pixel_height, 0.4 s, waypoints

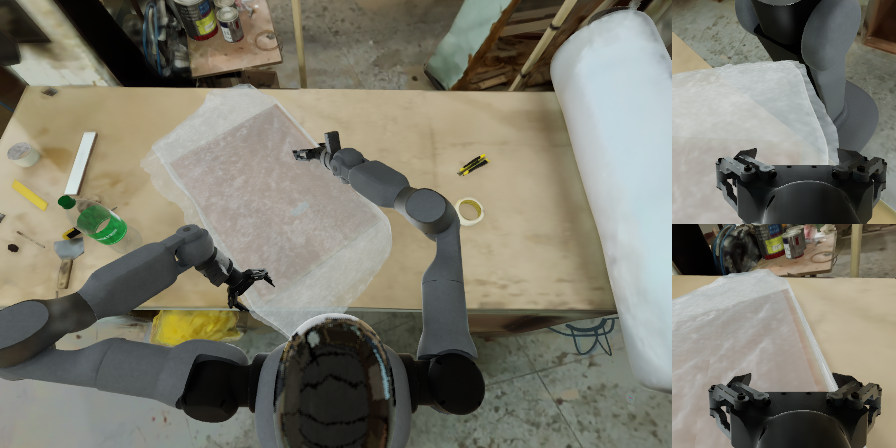R -104 1043 771, -50 59 64, 86 22 47, 102. L -213 1046 206, 48 83 -28, -72 19 -67, 102. Camera 1076, 1 92 40, 100 -1 0

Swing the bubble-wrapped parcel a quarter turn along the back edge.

R305148032500500500500 L262299029500500501499
